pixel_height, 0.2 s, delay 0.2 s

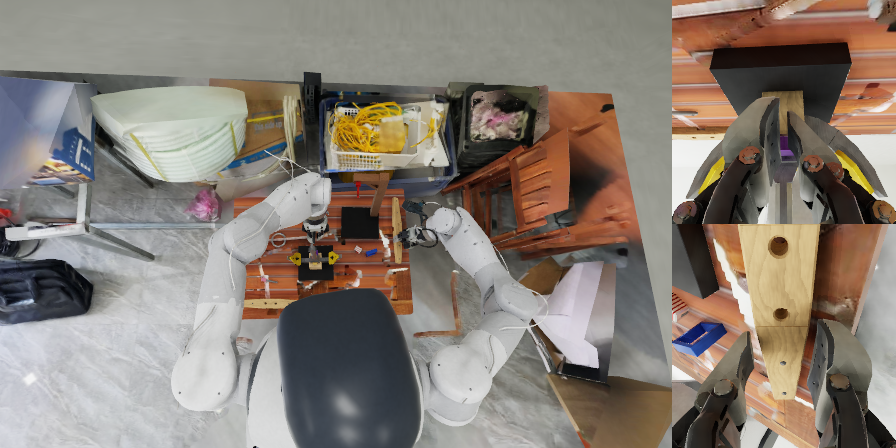R 232 1303 350, -52 85 0, 85 52 0, 38. L -63 1239 343, 0 95 -32, 100 0 0, 3. Camera 1325, 0 95 30, 100 0 0

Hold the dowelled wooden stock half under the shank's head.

R399241022499500500475 L316238086500500500499
